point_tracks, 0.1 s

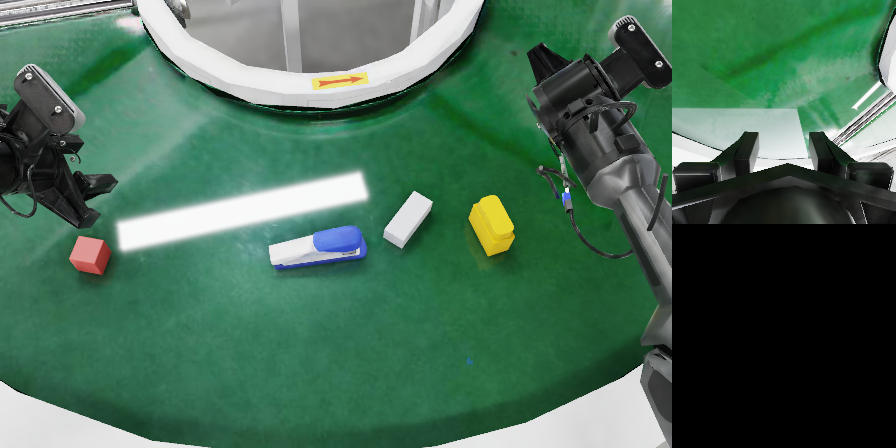R 287 -128 786, 37 -9 92, -55 -83 14, 46. L -279 -67 757, 34 -10 94, -67 -72 17, 48. Camera 829, 0 -47 -88
0: (578.4, 106.9, 0.675)
1: (599.7, 137.0, 0.782)
2: (565.7, 91.2, 0.791)
10: (0.3, 165.4, 0.645)
11: (68.2, 142.5, 0.763)
12: (105.1, 185.6, 0.752)

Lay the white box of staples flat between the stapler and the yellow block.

0: (577.3, 105.6, 0.675)
1: (598.1, 135.4, 0.782)
2: (564.0, 89.3, 0.791)
10: (0.7, 165.8, 0.645)
11: (68.2, 142.3, 0.764)
12: (105.9, 186.3, 0.752)
